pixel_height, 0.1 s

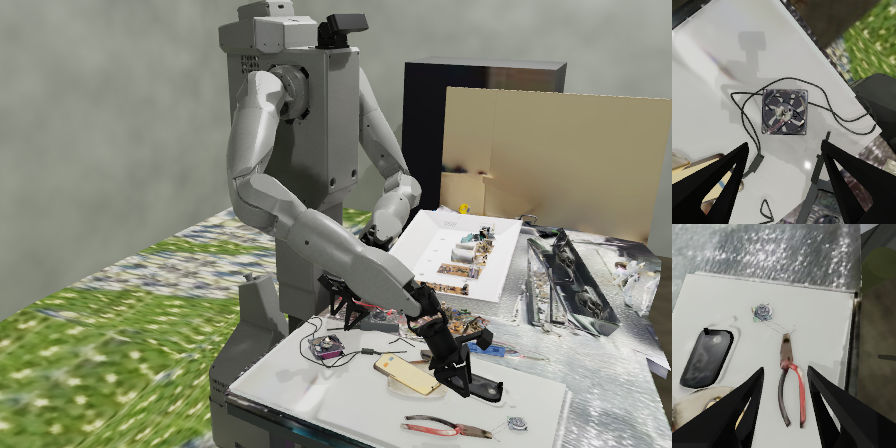R 279 764 1076, 50 85 -17, -33 0 -94, 51. L 14 790 1415, -39 91 -16, -39 0 92, 85. Base. Head 0 68. Camera 888, 0 34 94, 100 0 0

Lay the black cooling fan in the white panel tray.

R467385129499500499501 L339320098500500500501 B500500500
